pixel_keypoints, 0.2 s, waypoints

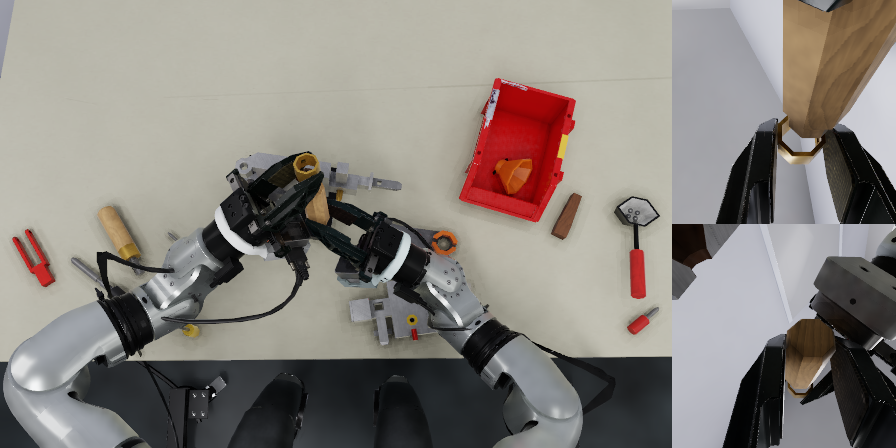R -19 -10 667, -85 -48 -20, -35 82 -45, 24. L -27 -54 590, 74 -59 -31, -41 -77 49, 24. Camera 823, 0 -26 -97

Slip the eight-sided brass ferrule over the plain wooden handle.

R571562498488471496478502505 L394528516469408511481441522
